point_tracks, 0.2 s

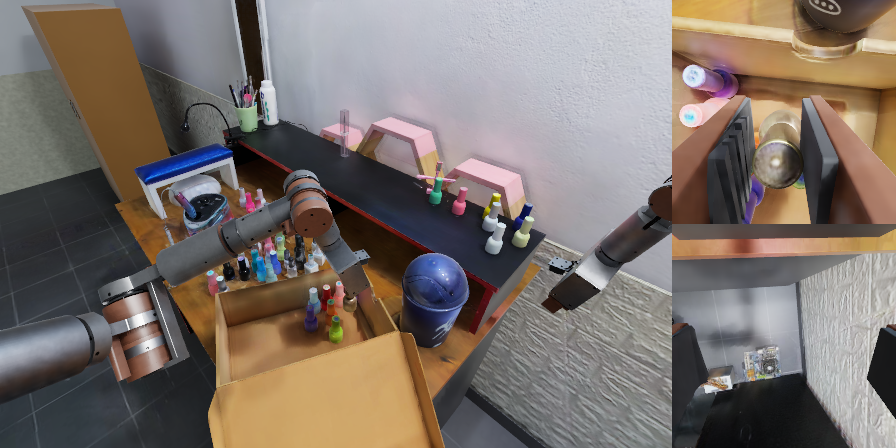R 459 142 651, 1 60 80, 78 -50 37, 72. L 37 130 695, 32 66 68, 43 54 -72, 19. Base. Head 0 37. Camera 676, 0 -80 -61
0: (599.4, 263.9, 0.556)
1: (549.5, 307.3, 0.634)
2: (573.0, 280.8, 0.668)
10: (335.2, 250.4, 0.613)
11: (357.1, 289.9, 0.681)
12: (348.8, 277.7, 0.709)
base: (0.000, 0.000, 0.000)
head: (0.001, 0.652)

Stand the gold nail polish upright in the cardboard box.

0: (599.5, 264.0, 0.555)
1: (549.5, 307.3, 0.634)
2: (573.0, 280.8, 0.668)
10: (335.5, 265.2, 0.637)
11: (355.2, 299.8, 0.709)
12: (349.8, 291.6, 0.728)
